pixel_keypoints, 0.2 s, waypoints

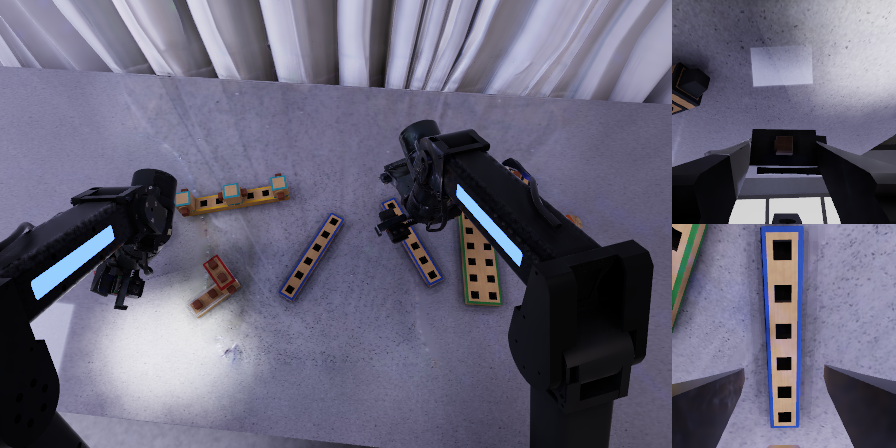R 144 8 712, -1 38 93, -91 37 -16, 60. L -369 76 664, -59 36 72, 1 89 -45, 54. Camera 709, -2 -42 -91

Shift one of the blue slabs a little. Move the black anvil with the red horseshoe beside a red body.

R590466513597499508557525506 L304531500284590505293541495
